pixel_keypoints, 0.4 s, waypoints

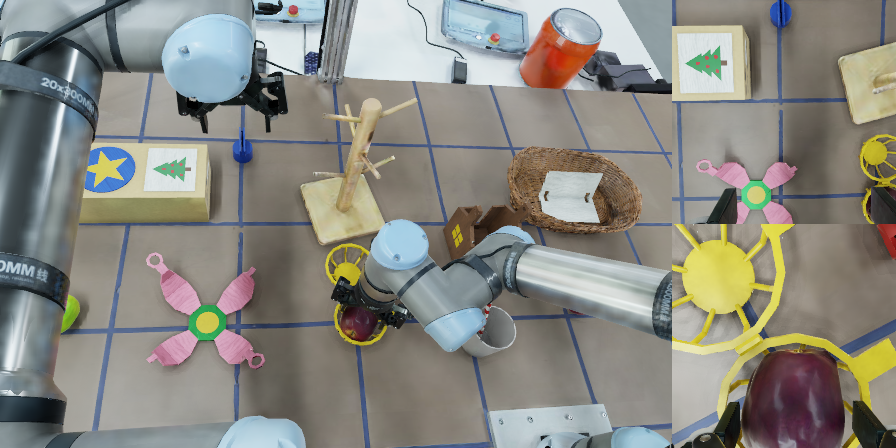R 53 183 951, -14 50 85, 91 40 -9, 78. L -149 -144 724, -10 45 89, 99 -4 13, 88. Camera 954, 14 -50 -86

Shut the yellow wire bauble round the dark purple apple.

R543587460505609464555639466
